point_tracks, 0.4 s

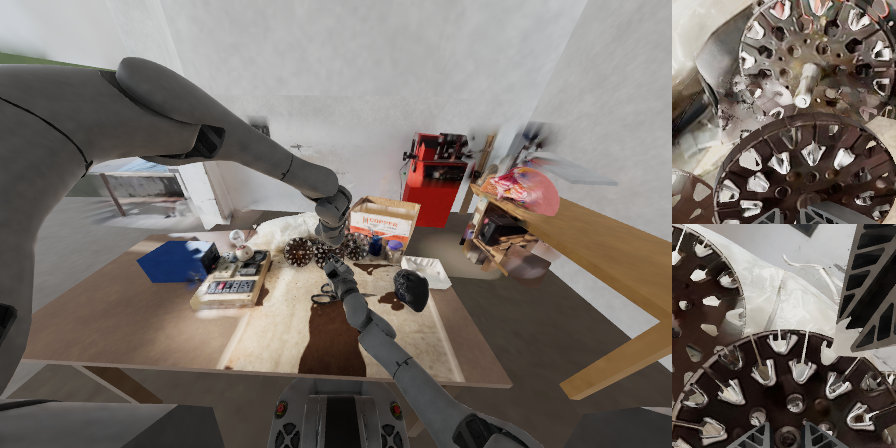R -28 149 829, -31 -36 88, 78 -63 2, 13. L -30 87 780, -8 42 91, 86 49 -15, 6. Base. Camera 641, 1 -85 -53
0: (338.4, 273.9, 0.723)
1: (326.7, 260.2, 0.829)
2: (332.6, 255.4, 0.829)
10: (330.2, 234.3, 0.671)
11: (331.4, 246.6, 0.778)
12: (326.1, 243.4, 0.782)
base: (0.000, 0.000, 0.000)

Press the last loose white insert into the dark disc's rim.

0: (338.4, 273.9, 0.723)
1: (327.0, 259.9, 0.829)
2: (332.3, 255.6, 0.829)
10: (341.4, 238.8, 0.674)
11: (337.0, 248.9, 0.782)
12: (332.9, 245.7, 0.784)
base: (0.000, 0.000, -0.001)
